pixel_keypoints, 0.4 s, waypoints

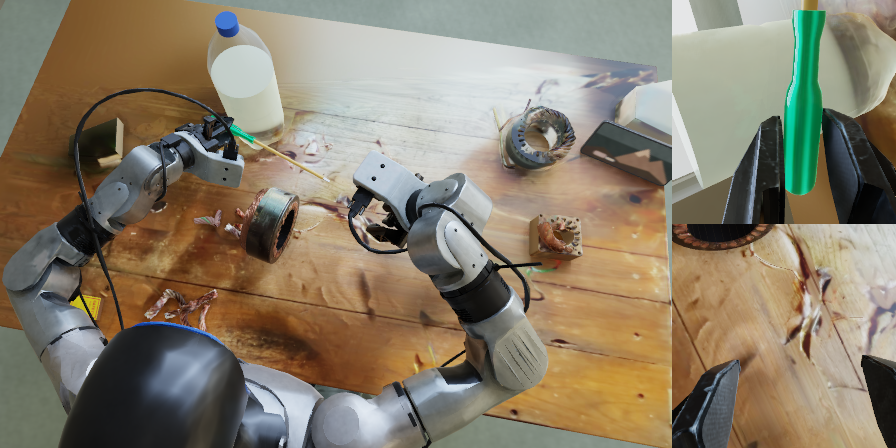R 67 -16 620, -37 1 93, 56 -79 23, 58. L -179 -161 722, 46 -51 73, -31 67 67, 16. Camera 797, 0 -30 -95

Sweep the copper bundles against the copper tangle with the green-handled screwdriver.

R617528470543562472583474476 L316380528369356525370340542
